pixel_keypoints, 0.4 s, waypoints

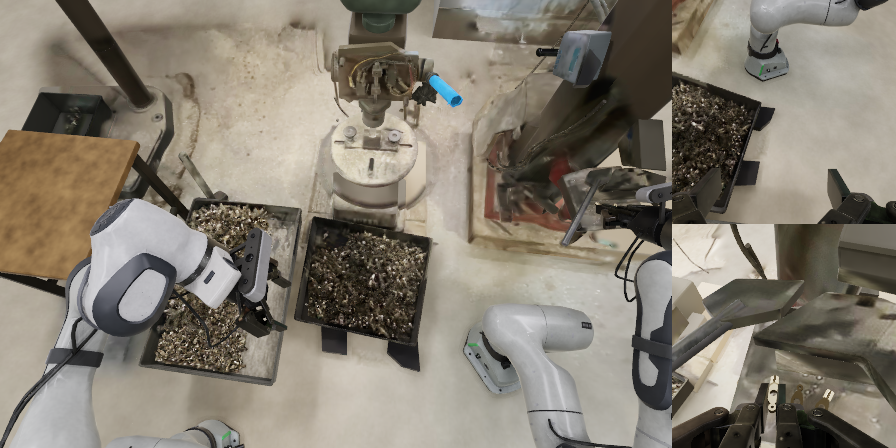R 642 -35 881, -11 -28 96, 98 -20 5, 10. L -98 162 720, 59 51 63, 0 78 -62, 88. Camera 1319, -4 -41 -91

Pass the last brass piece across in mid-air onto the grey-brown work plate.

R806501514757480511764478511 L405586500
